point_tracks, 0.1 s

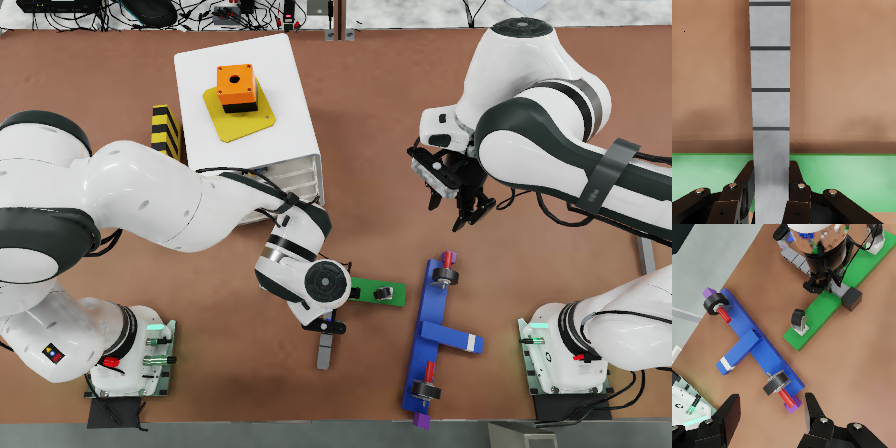R 207 -16 754, -6 63 77, -58 -65 49, 58. L -10 170 1006, 1 22 98, -99 -12 4, 30. Camera 1039, -1 -36 -93
0: (465.7, 168.3, 0.662)
1: (461.4, 229.1, 0.735)
2: (431.5, 202.6, 0.773)
10: (331.1, 289.0, 0.889)
11: (322.3, 290.7, 1.007)
12: (342.0, 293.1, 1.005)

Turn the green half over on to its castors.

0: (473.1, 167.7, 0.675)
1: (456.0, 233.6, 0.734)
2: (436.7, 201.1, 0.787)
10: (331.1, 289.0, 0.889)
11: (328.2, 291.4, 1.007)
12: (336.1, 292.4, 1.006)
